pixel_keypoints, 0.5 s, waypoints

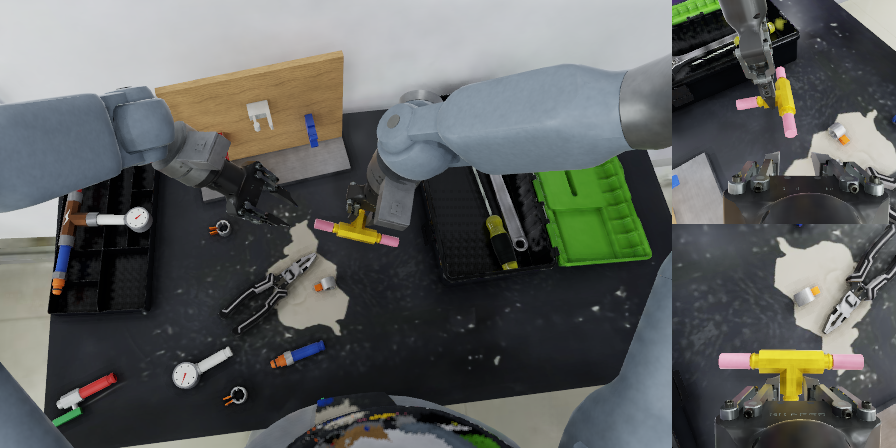R 41 -5 903, -20 34 92, -97 -23 -13, 24. L -80 -17 864, 61 37 70, -31 92 -22, 36. Camera 940, 0 -34 -94

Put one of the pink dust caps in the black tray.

R542457500528498498517494502 L411445508463512495470463504
